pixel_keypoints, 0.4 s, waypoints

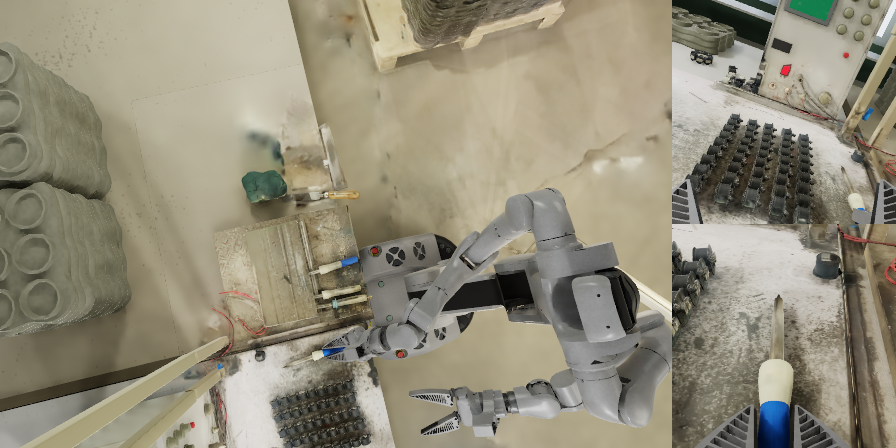R -25 422 1398, -72 34 61, -35 -93 10, 23. L 235 541 1210, -93 24 28, -30 -93 -22, 119. Camera 1444, 2 -11 -99

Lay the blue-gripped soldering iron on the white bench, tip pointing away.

R518681498493694499490686497
